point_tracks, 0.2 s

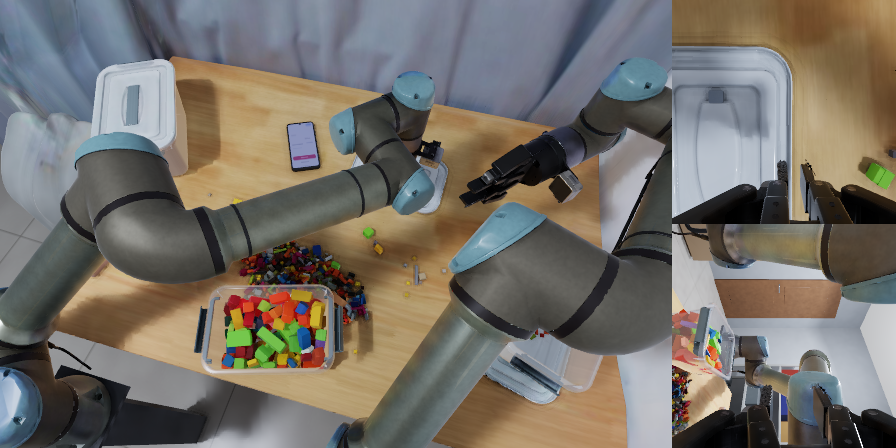R 236 -55 693, -89 41 -22, 0 -47 -88, 36. L 138 -91 977, 0 48 88, -34 83 -45, 13. Camera 897, 0 -48 -88
0: (526.4, 166.3, 0.719)
1: (467.5, 200.8, 0.718)
2: (477.2, 183.2, 0.669)
10: (398.9, 155.8, 0.872)
11: (390.5, 192.0, 0.970)
12: (394.2, 181.4, 0.984)

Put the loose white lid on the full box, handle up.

0: (526.3, 166.2, 0.720)
1: (467.5, 200.8, 0.718)
2: (477.3, 183.1, 0.668)
10: (398.2, 158.9, 0.881)
11: (389.7, 194.3, 0.979)
12: (393.4, 183.8, 0.994)
